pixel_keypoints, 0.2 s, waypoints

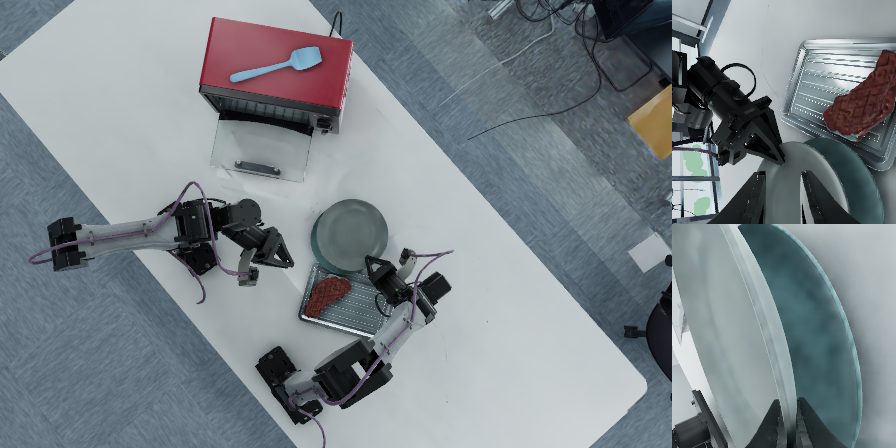R 86 93 1300, -52 -58 62, 37 50 78, 3. L -112 88 1159, 71 57 42, -60 17 78, 15. Camera 1358, 0 -7 -100

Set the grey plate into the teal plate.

R559608506528560505530563500 L410514501448559498454557502
